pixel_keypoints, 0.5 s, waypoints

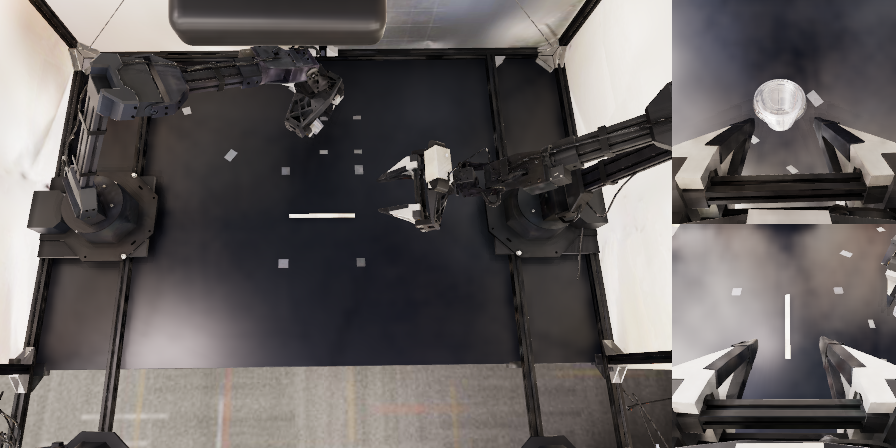R 94 -58 898, -90 13 42, 0 -96 29, 57. L -40 -232 1056, 9 33 94, 60 -77 21, 57. Camera 975, 0 -29 -96

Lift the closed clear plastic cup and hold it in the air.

R607442503548487504547428505 L474314518491341517469378514
